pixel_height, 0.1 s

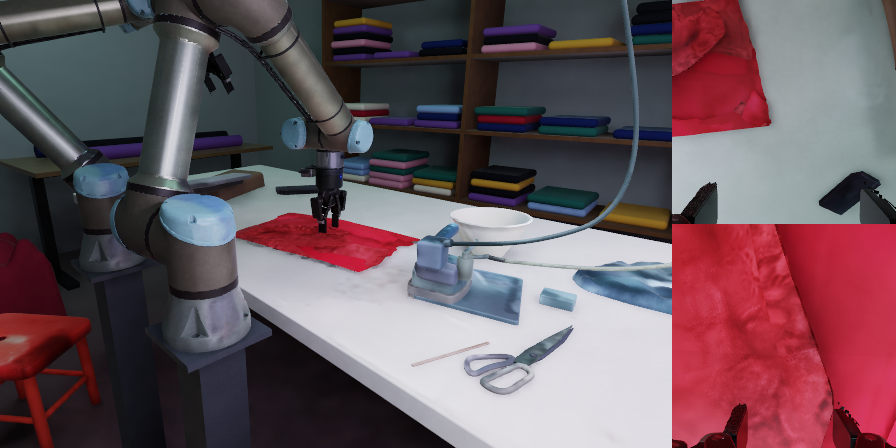R -18 364 1181, 0 100 1, 56 0 83, 57. L -333 -3 1333, 31 88 35, -73 -1 68, 88. Camera 411, 0 29 96, 100 0 0

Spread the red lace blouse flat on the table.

R329228043500500500500
